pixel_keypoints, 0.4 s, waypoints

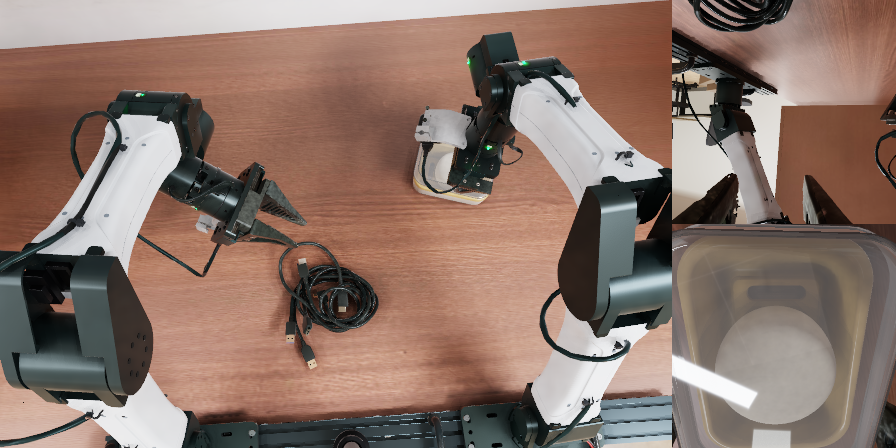R 214 -102 796, -5 25 97, 25 -93 26, 90. L -59 10 637, 81 43 39, 31 -89 35, 28. Camera 786, 0 -32 -95

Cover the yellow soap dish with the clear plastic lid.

R652366516622456512633373513 L374449500463485501449537499
